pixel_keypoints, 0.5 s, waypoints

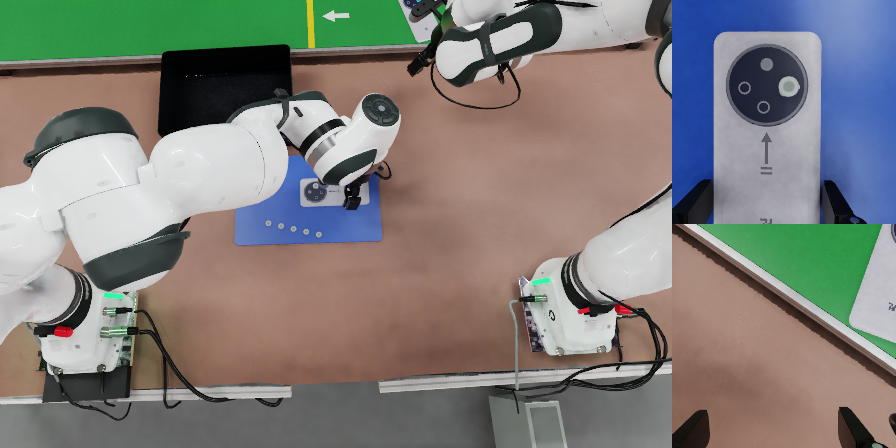R 213 -390 1088, -22 6 97, 76 -62 21, 90. L 25 -83 1100, -14 32 94, -4 -95 31, 78. Camera 1029, 0 -31 -95

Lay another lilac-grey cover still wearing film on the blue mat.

R608183526569230528606205522 L519418499509427497511472502
